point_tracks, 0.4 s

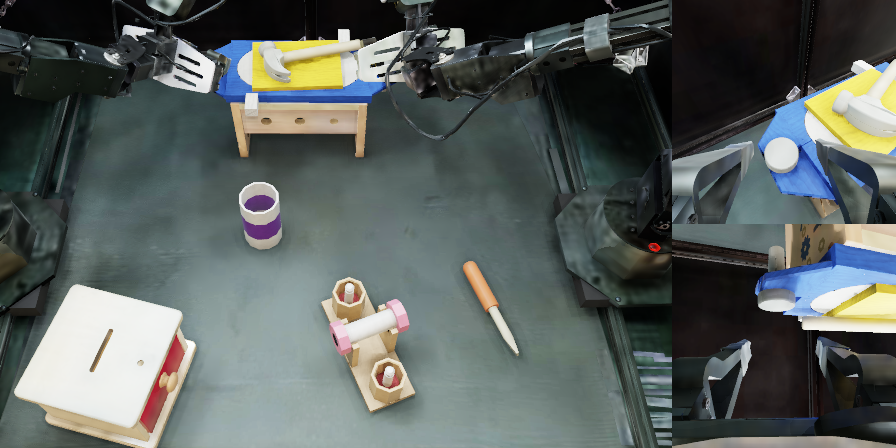R 75 -263 967, -27 -42 87, -95 23 -19, 54. L -192 -252 981, 41 -34 85, 87 43 -25, 54. Camera 857, 2 -55 -84
0: (417.4, 62.9, 0.863)
1: (410.1, 41.6, 0.973)
2: (362.9, 50.7, 0.960)
10: (157.1, 66.7, 0.879)
11: (228.7, 64.8, 0.972)
12: (188.2, 46.9, 0.990)

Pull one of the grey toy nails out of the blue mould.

0: (416.6, 71.5, 0.879)
1: (410.5, 48.9, 0.990)
2: (363.8, 57.9, 0.976)
10: (160.0, 66.8, 0.883)
11: (231.1, 63.6, 0.975)
12: (190.2, 46.1, 0.994)
